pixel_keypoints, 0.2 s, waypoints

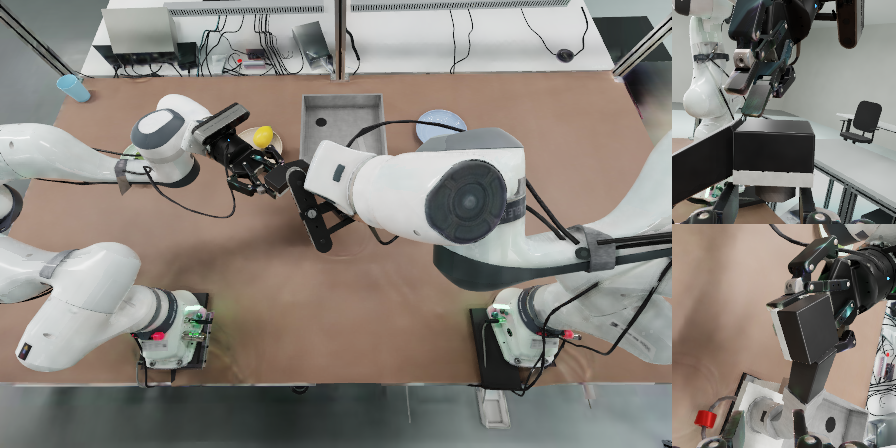R -26 -79 542, -38 -18 91, -36 -88 -32, 32. L -122 -79 607, 79 57 -22, -60 67 -44, 40. Camera 937, -1 -35 -94

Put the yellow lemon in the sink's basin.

R513445500492460502480418498 L403401494434456494451434489
